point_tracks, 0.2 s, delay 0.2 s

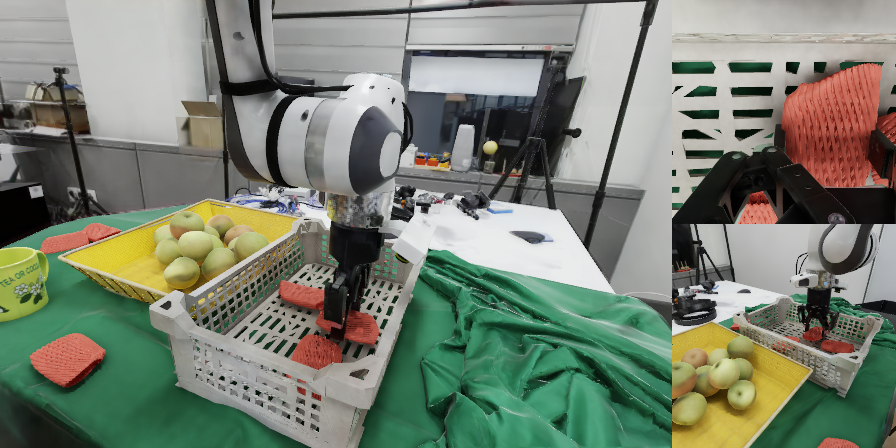R 15 153 504, -8 95 31, -37 26 -89, 61. Camera 357, 5 -94 -34
0: (353.7, 251.3, 0.467)
1: (354.4, 309.9, 0.540)
2: (336.2, 337.7, 0.469)

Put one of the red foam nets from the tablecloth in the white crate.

0: (358.2, 252.4, 0.484)
1: (357.0, 313.8, 0.542)
2: (348.6, 327.9, 0.506)
